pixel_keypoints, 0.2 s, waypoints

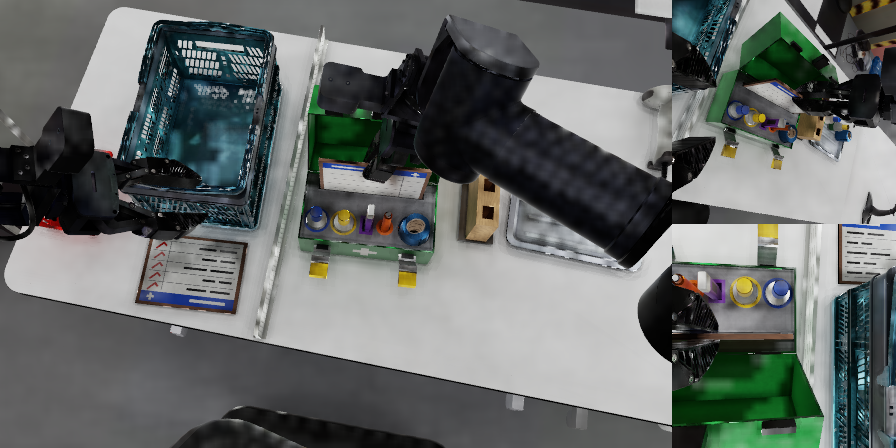R 56 -86 827, -26 29 92, 12 -94 33, 5. L -183 -31 703, 74 4 67, 25 91 -32, 45. Camera 913, 0 -33 -94

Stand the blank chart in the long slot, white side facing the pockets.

R567366508536426508538409506 L262454500362501499354429501
